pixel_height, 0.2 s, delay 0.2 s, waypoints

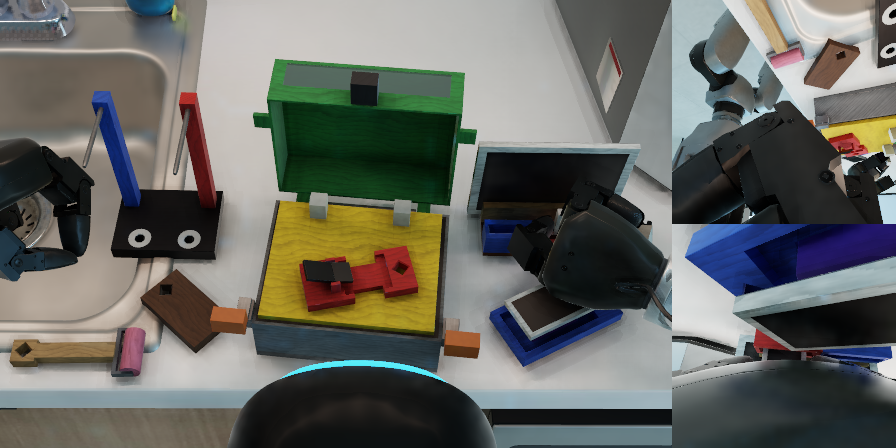R 208 715 521, 6 63 77, -100 9 1, 41, tips -43 57 122, -40 106 117, -61 44 48. L -218 607 417, 58 76 -29, 44 1 90, 0, tips 35 86 117, 35 91 113, 60 45 48. Camera 757, -1 81 59, 100 2 0

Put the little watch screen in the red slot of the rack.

R573226077500499501526t500496500i499503500 L069256150500500501500t500500500i500500500
